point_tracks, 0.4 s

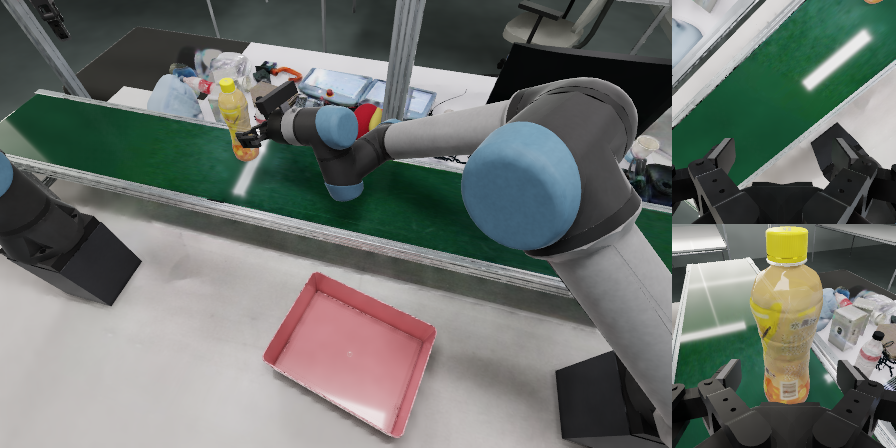R -199 -236 791, -72 -21 66, 60 -66 45, 85. L -562 -401 670, 0 58 82, 56 68 -48, 85. Camera 844, 0 -57 -82
0: (284.3, 126.5, 0.711)
1: (237.3, 137.7, 0.767)
2: (268.6, 114.9, 0.814)
10: (13.7, -45.7, 0.572)
11: (64.8, 38.2, 0.645)
12: (56.7, 18.0, 0.695)

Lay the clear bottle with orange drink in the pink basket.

0: (268.5, 125.4, 0.744)
1: (224.5, 136.1, 0.799)
2: (255.3, 114.3, 0.847)
10: (13.8, -45.6, 0.572)
11: (64.8, 38.3, 0.645)
12: (56.8, 18.1, 0.695)
